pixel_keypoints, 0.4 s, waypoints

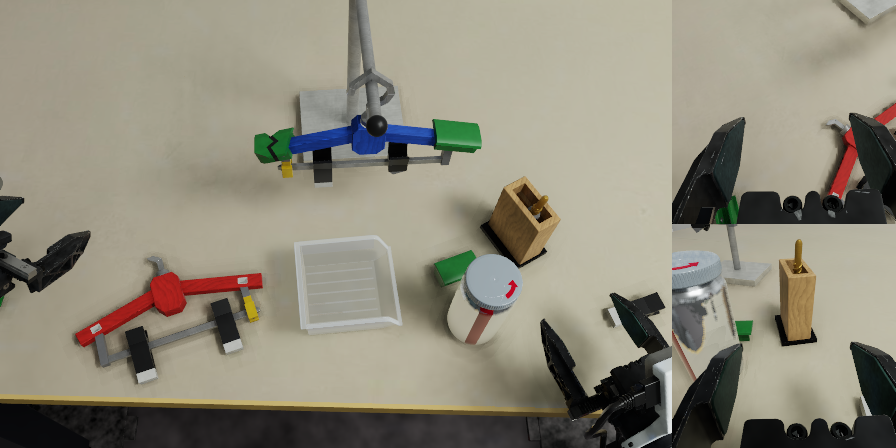R 231 87 632, -35 -79 50, 94 -31 16, 71. L -258 -2 604, 39 -45 81, 89 40 -20, 71. Camera 670, 0 -46 -89

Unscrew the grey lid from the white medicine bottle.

R782863498658724486733660493 L111620424259579438188499449
